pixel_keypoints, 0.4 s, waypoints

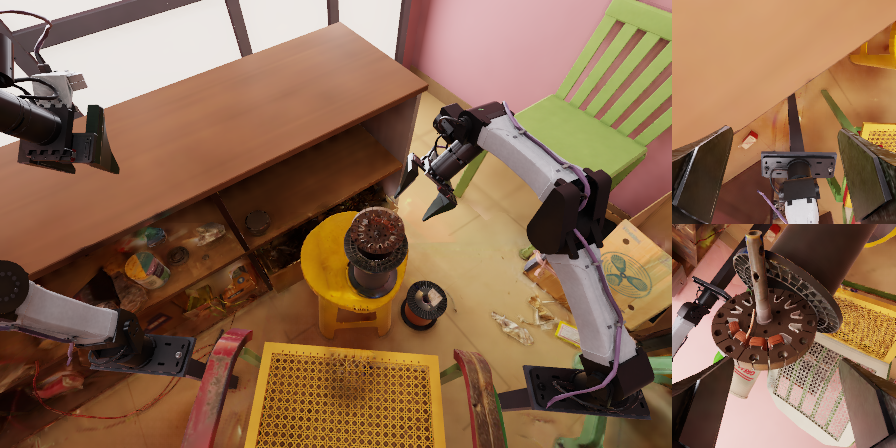R 182 -47 747, -60 61 52, 78 59 22, 87. L -461 -109 588, 8 9 99, 100 3 -9, 87. Camera 883, -4 -54 -84

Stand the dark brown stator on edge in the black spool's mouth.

done
